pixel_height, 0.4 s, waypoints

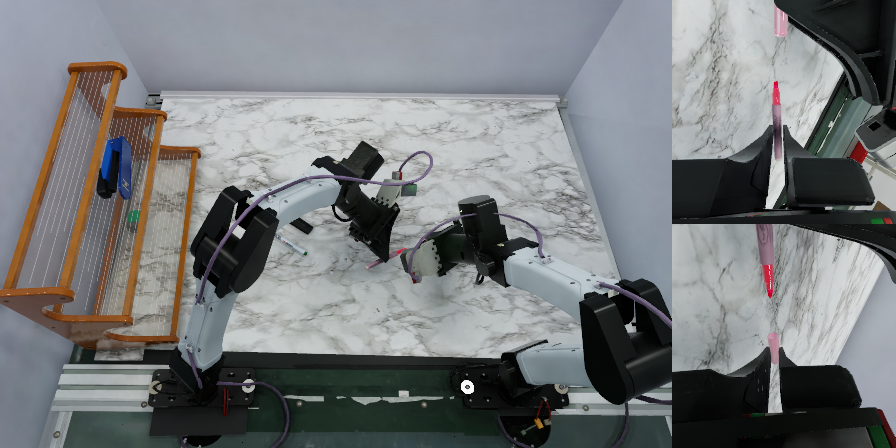R 210 895 466, -51 74 44, -32 -64 70, 11. L 98 886 425, 65 72 -25, 43 -62 -65, 11. Camera 951, 0 87 49, 100 0 0

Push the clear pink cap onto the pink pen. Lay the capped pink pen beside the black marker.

R433237060503500501489 L384254071497501496489
